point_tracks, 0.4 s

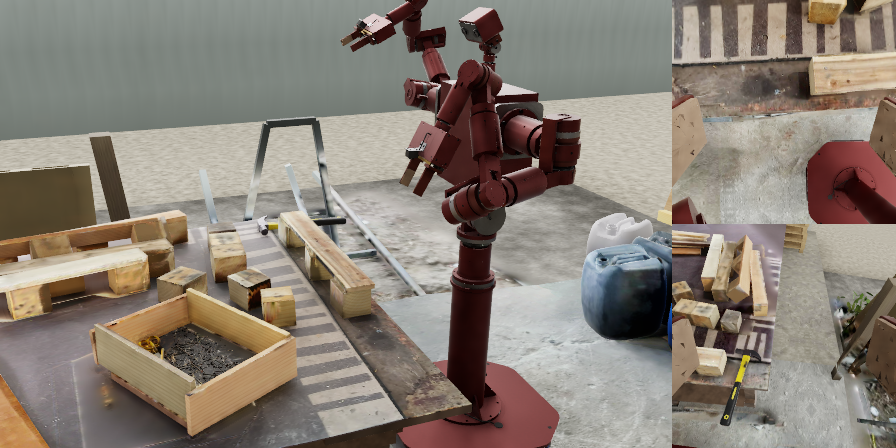R 46 -602 2364, -84 53 -11, -38 -44 81, 74. L 178 -91 1634, -44 88 18, -28 -32 91, 74. Base. Camera 830, 0 -94 -34
0: (379.7, 26.3, 2.377)
1: (355.4, 47.5, 2.326)
2: (344.3, 40.9, 2.403)
10: (436.8, 138.0, 1.613)
11: (405.3, 179.4, 1.677)
12: (420.5, 190.4, 1.592)
base: (0.000, 0.000, 0.000)

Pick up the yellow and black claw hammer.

0: (349.1, 38.2, 2.337)
1: (325.8, 63.7, 2.294)
2: (316.7, 58.7, 2.375)
